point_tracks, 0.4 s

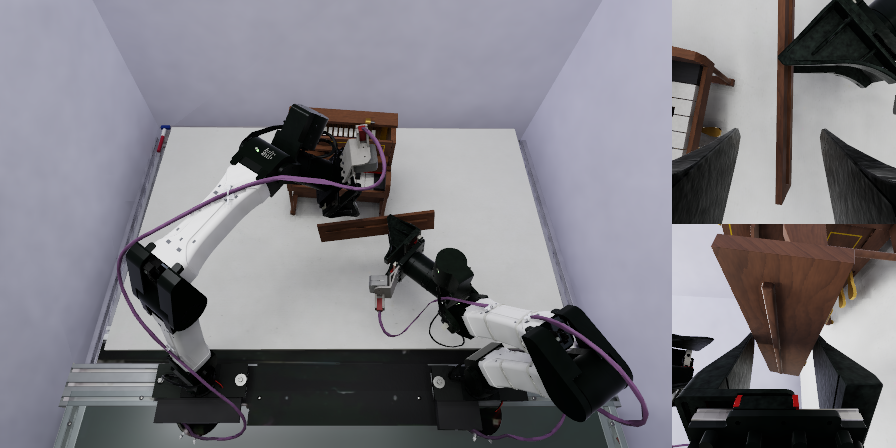R 123 10 917, -71 -54 45, 13 52 84, 57. L 38 -51 826, 82 23 53, 8 87 -49, 58. Camera 971, 1 -51 -86
0: (433.9, 259.3, 0.864)
1: (390.0, 219.4, 0.885)
2: (390.6, 236.8, 0.949)
10: (304.3, 182.1, 0.762)
11: (356.8, 215.2, 0.807)
12: (353.0, 182.9, 0.845)

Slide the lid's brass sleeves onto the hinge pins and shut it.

0: (431.5, 250.3, 0.841)
1: (385.5, 214.0, 0.863)
2: (385.3, 220.7, 0.896)
10: (304.2, 182.1, 0.762)
11: (356.8, 215.1, 0.807)
12: (352.9, 183.0, 0.845)
